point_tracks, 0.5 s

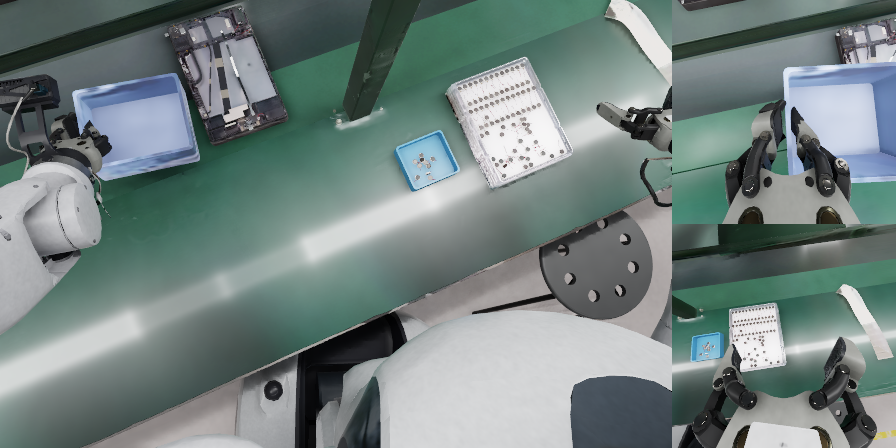R 468 -202 738, -28 -70 66, 96 -24 15, 121. L -392 -148 731, -24 -60 77, 97 -22 13, 5. Camera 854, 11 -16 -98
0: (691.9, 140.4, 0.659)
1: (593.5, 105.6, 0.728)
2: (670.4, 87.5, 0.749)
10: (69.5, 168.3, 0.639)
11: (93.4, 128.1, 0.732)
12: (76.5, 131.1, 0.729)

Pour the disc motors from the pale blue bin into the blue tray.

10: (63.5, 164.7, 0.705)
11: (75.1, 129.5, 0.796)
12: (63.3, 133.5, 0.793)
